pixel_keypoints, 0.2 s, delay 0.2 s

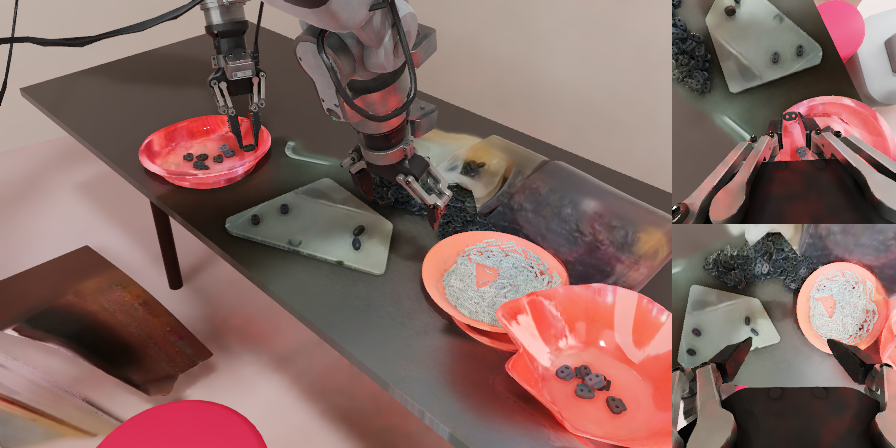R 84 -13 783, 22 59 78, 77 39 -51, 100. L -144 -133 1010, 13 94 31, -93 23 -30, 21. Camera 573, 0 -80 -61

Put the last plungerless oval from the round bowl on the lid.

R551388500527458502607513499 L414288470427404474442395476
